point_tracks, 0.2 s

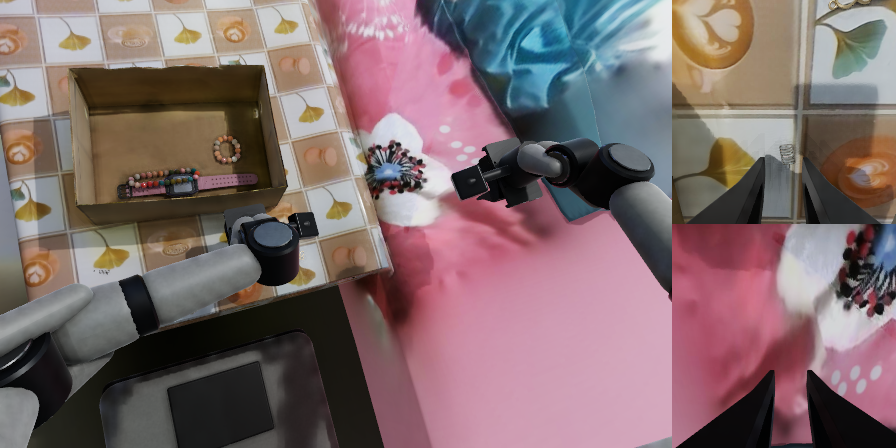R 248 -58 762, -28 26 92, -33 -93 17, 21. L -158 43 782, -27 26 93, 27 95 -18, 23. Camera 798, 27 -26 -93
0: (528.0, 162.8, 0.651)
1: (485.2, 201.1, 0.758)
2: (476.1, 179.3, 0.765)
10: (252.9, 232.3, 0.670)
11: (249.0, 260.4, 0.778)
12: (243.4, 237.0, 0.786)

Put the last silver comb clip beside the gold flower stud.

0: (528.0, 162.9, 0.651)
1: (485.3, 201.2, 0.758)
2: (476.2, 179.4, 0.765)
10: (253.1, 234.4, 0.679)
11: (249.2, 262.0, 0.786)
12: (243.7, 238.6, 0.794)
